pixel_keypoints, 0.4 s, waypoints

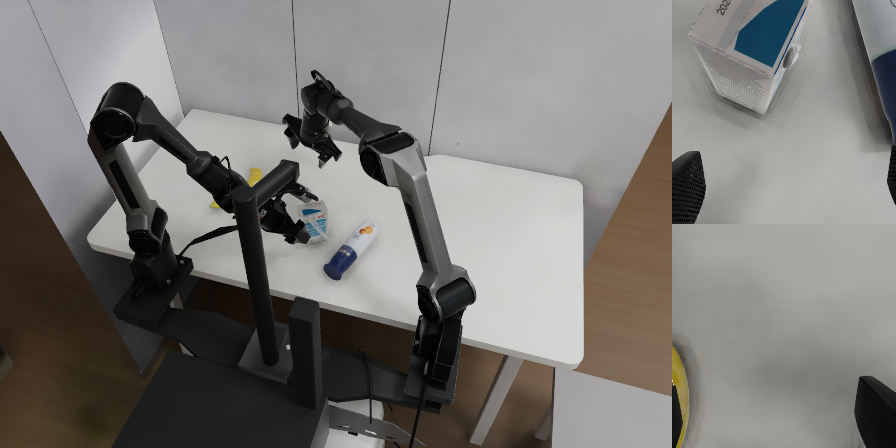R -66 -175 1361, -14 43 89, 79 59 -17, 78. L -102 12 1261, 46 34 82, 72 41 -56, 84. Camera 1030, 0 -68 -73

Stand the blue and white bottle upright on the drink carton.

R478352500457377501490413500 L476503472516542483477512477
